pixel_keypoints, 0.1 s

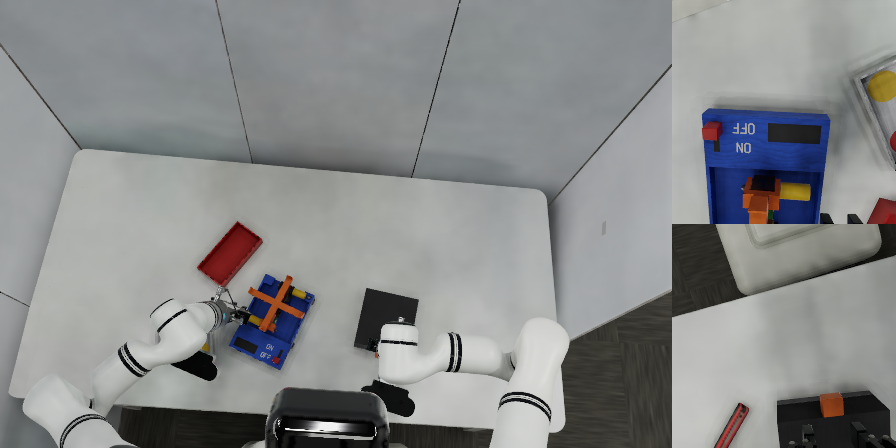R 108 261 1208, 4 22 97, -96 -26 9, 36. L -210 181 1250, 14 6 99, -92 -36 15, 17. Camera 1323, 0 -37 -93

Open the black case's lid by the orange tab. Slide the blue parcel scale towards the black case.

R552688499564694499535682499 L387630503397617503415629502
